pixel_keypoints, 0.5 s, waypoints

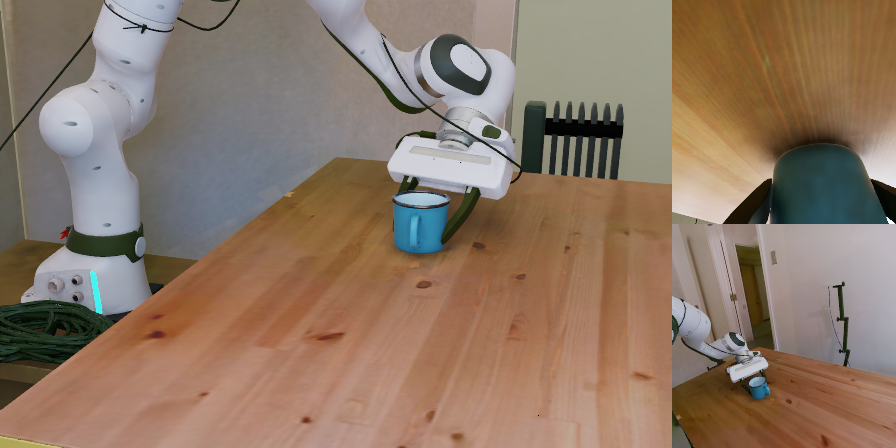R 131 11 1401, -42 82 -38, 83 18 -53, 82. Camera 466, 0 -95 -31

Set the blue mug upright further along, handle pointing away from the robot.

R605389505560477492613487508
